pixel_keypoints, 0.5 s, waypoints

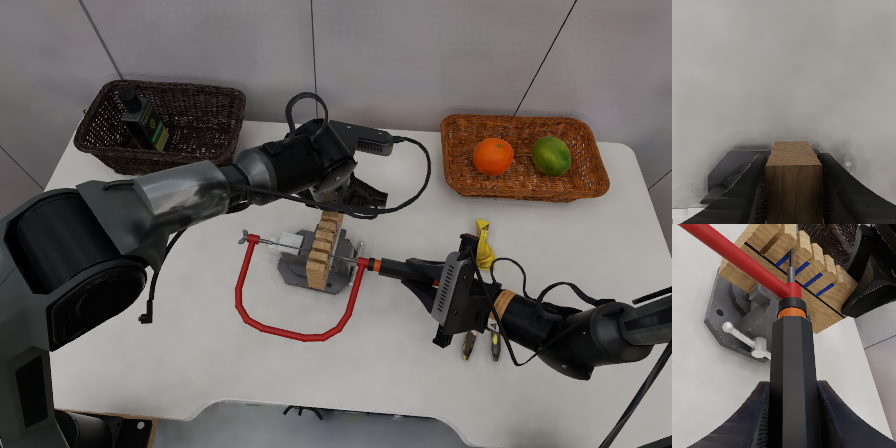R 115 73 632, -71 -30 63, 17 -95 -25, 24. L -2 -37 691, 7 18 98, 97 20 -10, 26. Camera 699, 0 -50 -86

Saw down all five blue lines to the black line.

R675635500596594499599575509 L493435500505468502493464498
